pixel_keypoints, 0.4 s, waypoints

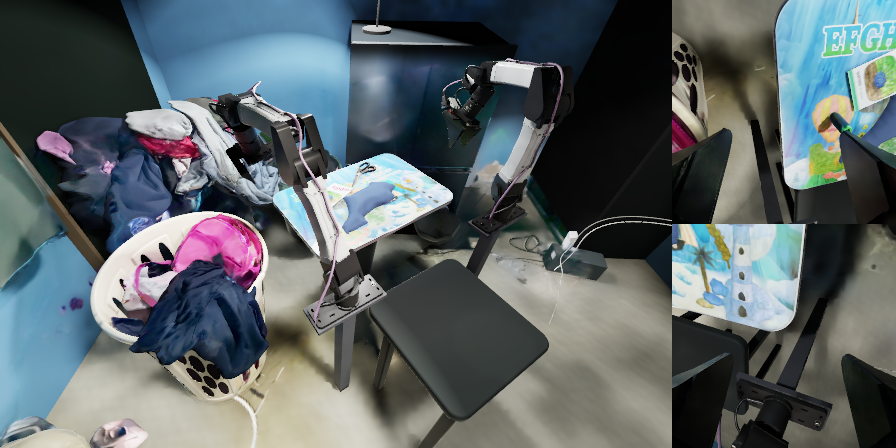R 440 -296 1136, -41 64 65, 74 -19 65, 86. L -224 -162 984, 2 38 93, 83 -52 19, 86. Camera 722, 1 -73 -68

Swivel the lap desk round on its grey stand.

R643335500612379497628378503 L419391503446412503413440501
